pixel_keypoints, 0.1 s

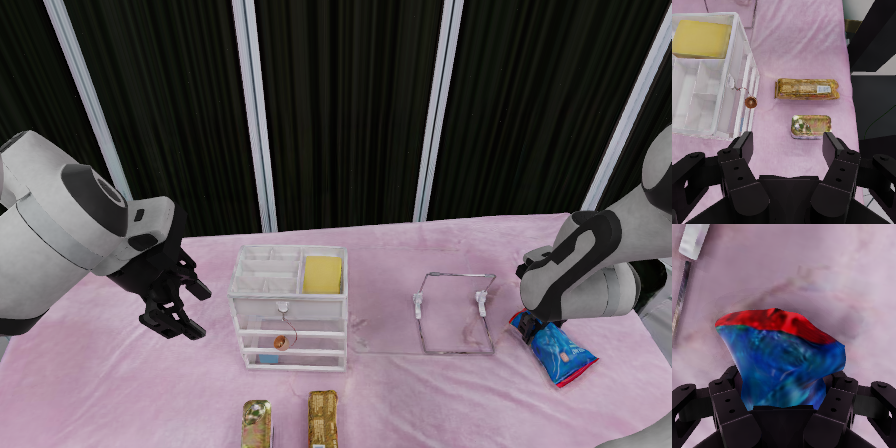R 438 232 1088, 1 73 69, 91 -29 30, 65. L -201 128 745, 46 62 63, 7 68 -73, 62. Camera 940, -1 -73 -68

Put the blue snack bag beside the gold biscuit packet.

R722603491688668491722646493 L306560500360667498367596502
